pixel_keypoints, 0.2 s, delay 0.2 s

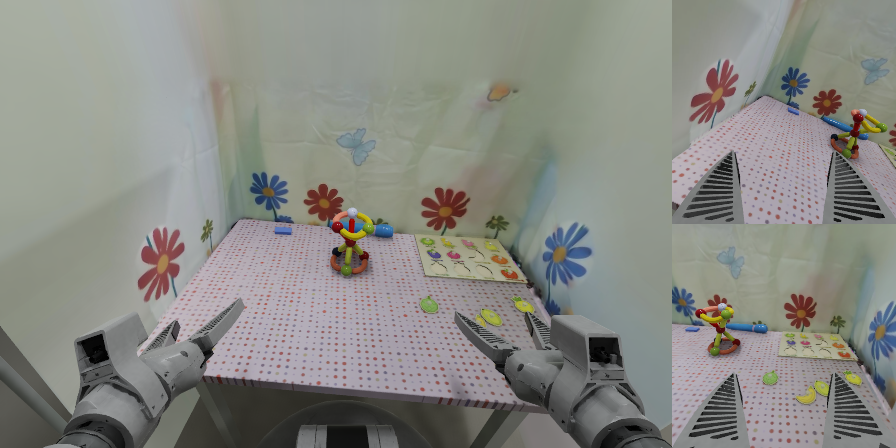R 291 174 501, 1 -19 98, 100 0 -1, 119. L -238 169 500, -1 -19 98, 94 -33 -6, 119. Base. Camera 587, 0 -84 -54

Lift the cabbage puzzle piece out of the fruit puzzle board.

R703707500620640500692640500 L334703500 B520500500
